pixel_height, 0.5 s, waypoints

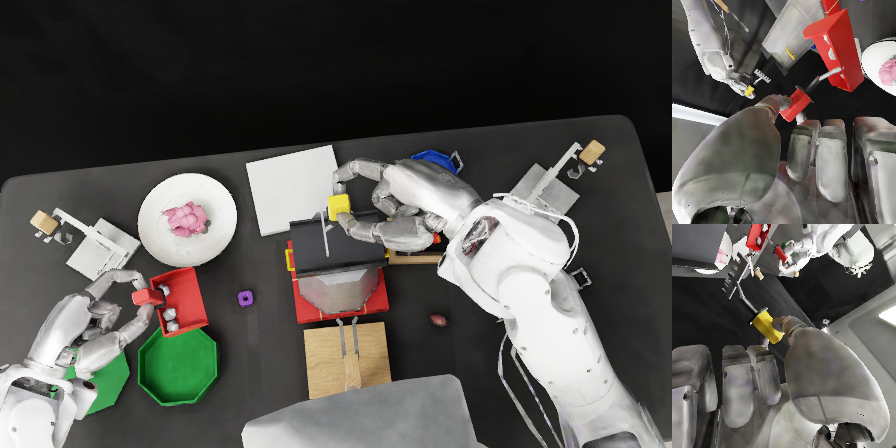R 5 710 263, -86 50 -3, 5 2 -100, 15, tips -38 -83 195, -37 -105 194, -19 -77 100, 0 -79 94, 19 -84 81. L -262 851 180, 86 34 37, -40 1 92, 15, tips -40 86 193, -39 109 194, -17 76 101, 2 78 95, 21 81 85. Camera 1073, 0 95 32, 100 0 0

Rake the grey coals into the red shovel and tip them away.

R340206363500500500485i500500500 L110376150494490507485i500500500
